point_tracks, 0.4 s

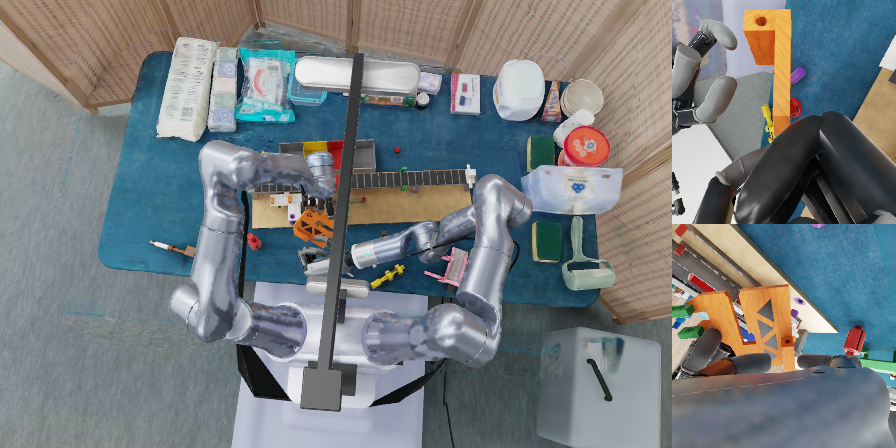R -63 49 1207, -35 -56 75, -67 71 22, 25, tips -11 100 117, -23 128 134, -28 81 85, -45 82 78, -63 85 73. L -14 -16 1234, 38 80 47, -15 -45 88, 7, tips -6 95 112, 14 110 142, 16 84 79, 34 89 74, 51 87 66. Camera 1304, 0 -29 -96
0: (327.1, 273.9, 1.117)
1: (316.7, 237.2, 1.202)
2: (305.1, 249.8, 1.211)
3: (-0.011, 0.100, 0.117)
4: (-0.023, 0.128, 0.134)
5: (-0.028, 0.081, 0.085)
6: (-0.045, 0.082, 0.078)
7: (-0.063, 0.085, 0.073)
10: (312.0, 178.5, 1.177)
11: (330.0, 215.4, 1.246)
12: (331.4, 220.1, 1.222)
13: (-0.006, 0.095, 0.112)
14: (0.014, 0.110, 0.142)
15: (0.016, 0.084, 0.079)
16: (0.034, 0.089, 0.074)
17: (0.051, 0.087, 0.066)

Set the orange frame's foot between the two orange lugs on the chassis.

0: (348.8, 271.2, 1.109)
1: (341.2, 235.5, 1.200)
2: (324.6, 247.6, 1.205)
10: (296.9, 172.9, 1.162)
11: (323.3, 206.2, 1.229)
12: (323.5, 210.3, 1.212)
